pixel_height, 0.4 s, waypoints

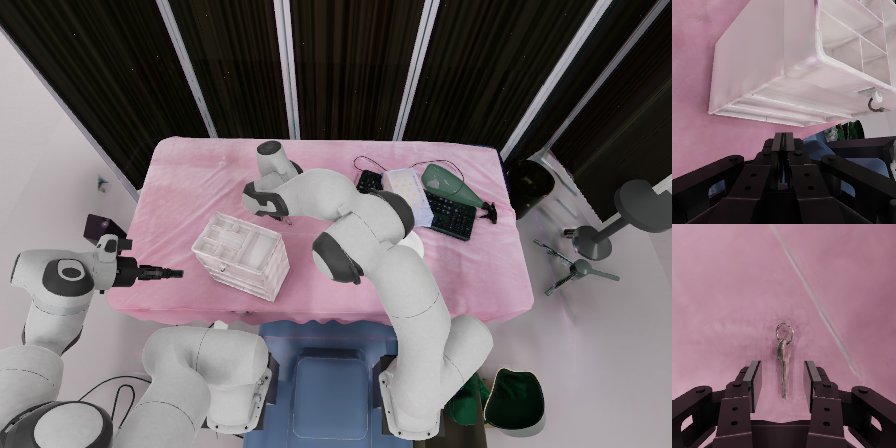R -162 1114 645, 2 100 -7, -56 -5 -83, 32. L -414 935 348, 69 69 23, 72 -64 -26, 1. Camera 1159, 2 88 48, 100 -2 0

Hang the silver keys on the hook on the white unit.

R283215033500500501501 L163273241495503501499
